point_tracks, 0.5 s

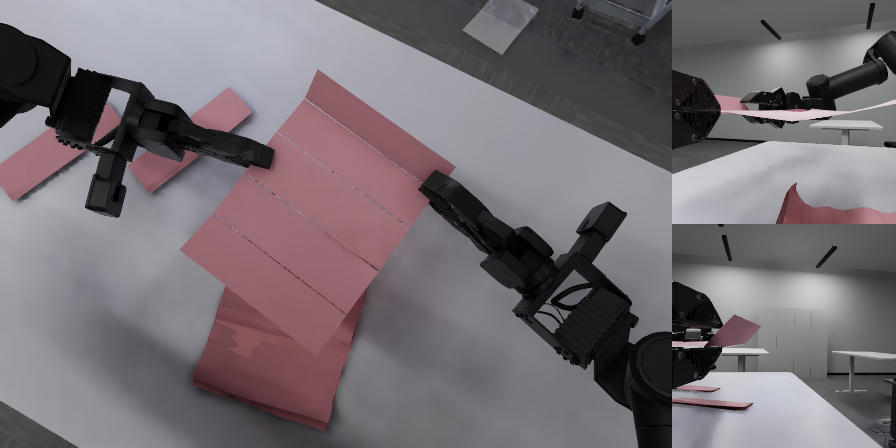R 122 -47 596, -73 -68 12, 0 18 98, 18. L -93 -84 603, 96 27 -4, 0 17 98, 1. Camera 748, 0 -17 -98
0: (506.3, 251.9, 0.581)
1: (436.0, 182.7, 0.577)
2: (430.0, 190.4, 0.614)
10: (174.0, 133.7, 0.608)
11: (264.5, 160.6, 0.614)
12: (262.0, 155.4, 0.593)

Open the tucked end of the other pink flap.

0: (529.1, 260.8, 0.577)
1: (457.9, 191.9, 0.579)
2: (452.5, 197.1, 0.606)
10: (174.0, 133.8, 0.608)
11: (264.4, 160.6, 0.613)
12: (262.1, 155.8, 0.593)
